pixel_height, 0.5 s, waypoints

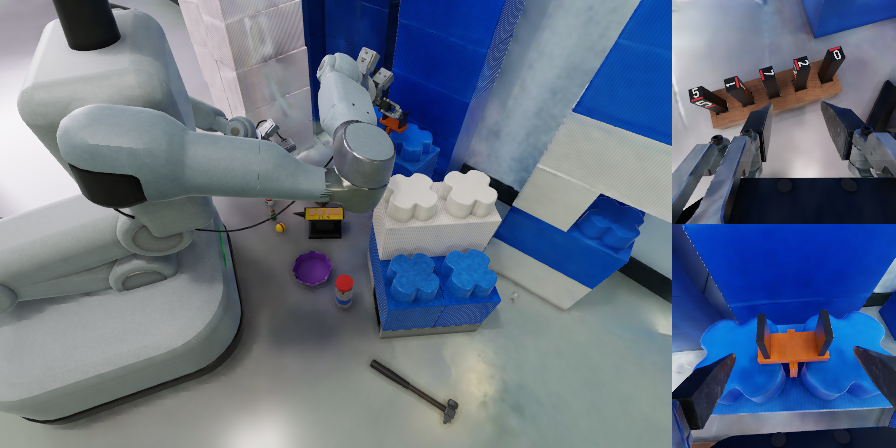R 161 590 906, 53 67 53, 71 0 -71, 101. L -150 864 932, 49 82 29, 52 0 -86, 43. Camera 1022, 0 79 62, 100 0 0

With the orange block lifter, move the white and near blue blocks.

R397116396500501500500 L297171158500500500499
